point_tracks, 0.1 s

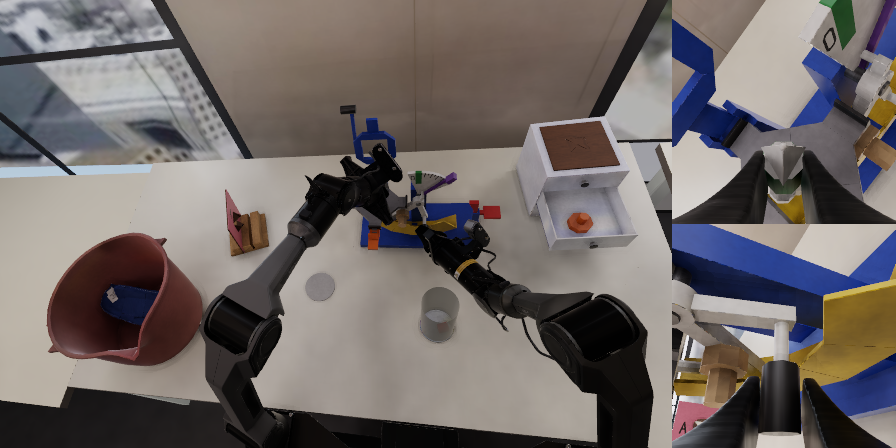R 207 22 886, -44 -53 72, 56 47 69, 19. L 98 -78 829, 47 -12 88, 56 80 -19, 20. Camera 892, -18 -51 -84
0: (459.2, 264.3, 0.799)
1: (421.0, 229.4, 0.873)
2: (427.7, 236.9, 0.900)
10: (357.8, 190.8, 0.724)
11: (386.0, 195.6, 0.825)
12: (375.4, 181.4, 0.833)

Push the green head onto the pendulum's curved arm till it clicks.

0: (458.8, 265.7, 0.801)
1: (422.6, 233.4, 0.883)
2: (426.1, 237.3, 0.896)
10: (356.0, 193.0, 0.731)
11: (381.3, 194.2, 0.835)
12: (376.0, 187.1, 0.839)
